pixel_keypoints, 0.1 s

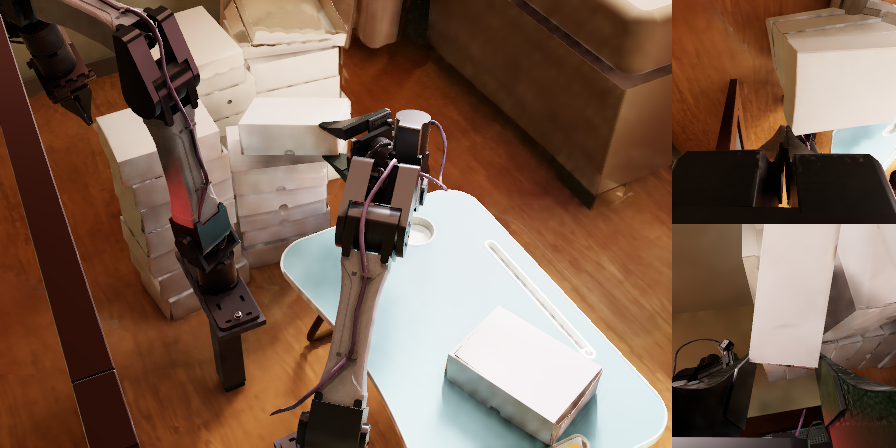R -11 -148 1541, -60 -44 67, 8 80 59, 60. L -415 -180 1437, 8 50 86, 87 -47 19, 0. Camera 1341, 0 -72 -69

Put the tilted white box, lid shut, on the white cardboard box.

R536419502492352503496405501 L221269501254336500243344500
